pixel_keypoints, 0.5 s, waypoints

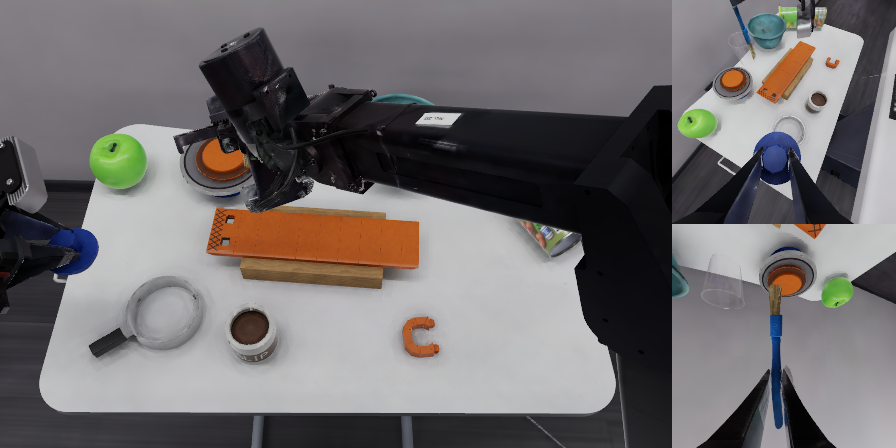R -107 -134 653, -35 -32 88, -91 33 -24, 12. L -284 21 596, 64 11 76, 46 74 -50, 25. Camera 708, -1 -53 -85

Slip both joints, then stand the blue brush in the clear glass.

R492211613477224602461228608 L245514631344598581348574560
